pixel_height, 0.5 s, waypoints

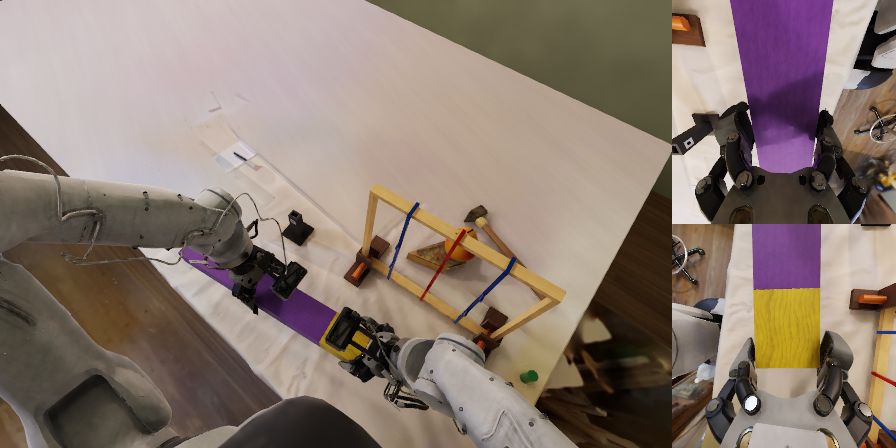R 35 760 161, -55 76 34, 52 0 86, 86. L -147 758 272, 29 94 -19, -53 -1 -85, 83. Camera 868, 0 86 50, 100 0 0

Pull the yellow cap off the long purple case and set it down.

R361350109500501500459 L269293110500500500460
